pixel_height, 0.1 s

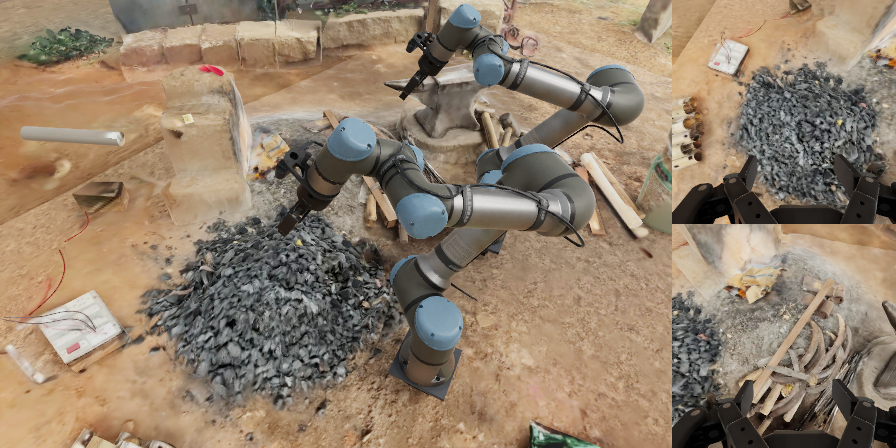R 241 700 1302, -41 87 25, 52 0 86, 87. L -97 691 684, -43 87 22, 49 3 87, 88. Camera 1289, 0 71 70, 100 0 0

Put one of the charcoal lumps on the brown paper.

R402094585
